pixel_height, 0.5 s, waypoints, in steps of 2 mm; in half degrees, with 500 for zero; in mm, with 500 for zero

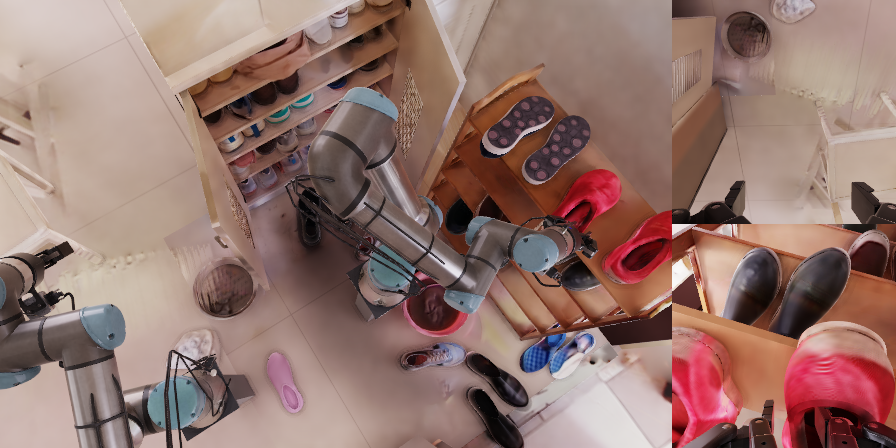R 606 1141 342, 67 65 36, -64 26 73, 37. L -620 993 233, -24 88 40, -86 0 -51, 87. Camera 1979, 0 95 30, 100 0 0

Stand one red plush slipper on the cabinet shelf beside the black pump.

R579230418500498500463 L044260493500500500501
